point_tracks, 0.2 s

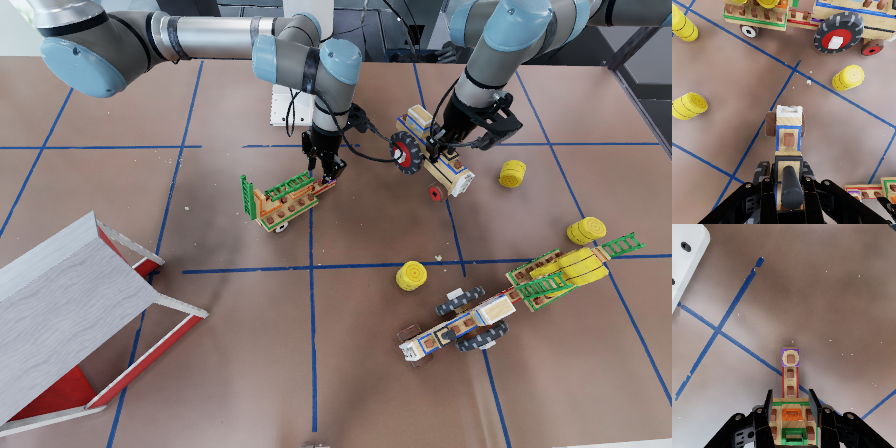R -47 -134 746, -19 53 83, 65 70 -29, 55. L 250 -168 677, -5 42 90, -84 47 -26, 32. Camera 700, 5 -42 -90
0: (325.9, 138.9, 0.647)
1: (309.8, 165.1, 0.757)
2: (327.6, 183.1, 0.735)
10: (461.4, 116.9, 0.569)
11: (430.9, 159.3, 0.670)
12: (447.0, 150.6, 0.684)

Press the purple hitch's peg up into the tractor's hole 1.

0: (323.9, 151.9, 0.677)
1: (310.0, 176.7, 0.785)
2: (324.2, 191.3, 0.767)
10: (461.5, 116.9, 0.569)
11: (432.4, 158.5, 0.672)
12: (445.5, 151.5, 0.683)
